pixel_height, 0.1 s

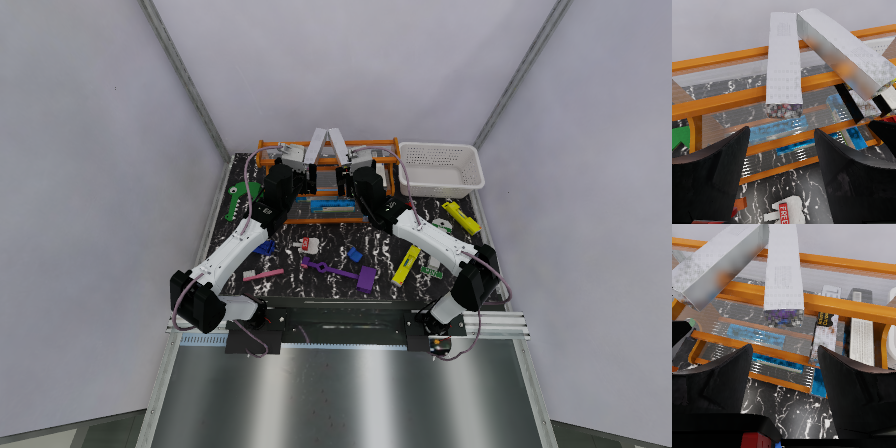R 39 669 550, -27 24 93, 96 0 28, 71. L -107 655 557, 25 21 95, 97 -1 -25, 70. Camera 975, -1 87 49, 100 1 0

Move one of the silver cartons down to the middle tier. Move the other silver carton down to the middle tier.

R348171330507501503499 L304171330504500500499
